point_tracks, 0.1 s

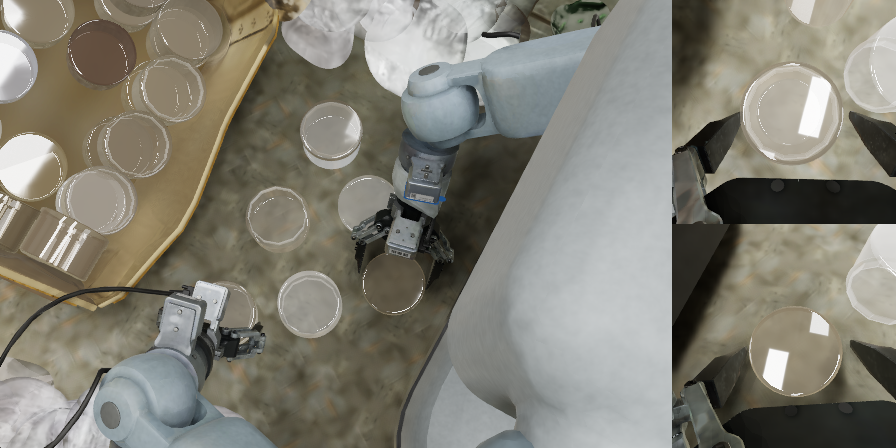R 84 84 1059, -16 78 60, -97 -23 5, 101. L -157 129 1010, 11 -17 98, 97 24 -7, 100. Camera 1067, 0 -23 -97
0: (410.3, 216.9, 0.987)
1: (432.4, 290.3, 1.056)
2: (352.9, 270.9, 1.062)
10: (199.7, 343.0, 0.892)
11: (265.9, 325.3, 1.006)
12: (184.5, 304.3, 1.014)

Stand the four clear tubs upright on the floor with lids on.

0: (410.4, 219.5, 0.997)
1: (432.9, 292.2, 1.065)
2: (353.9, 272.9, 1.072)
10: (197.2, 338.5, 0.876)
11: (264.7, 321.0, 0.990)
12: (181.3, 298.8, 0.997)
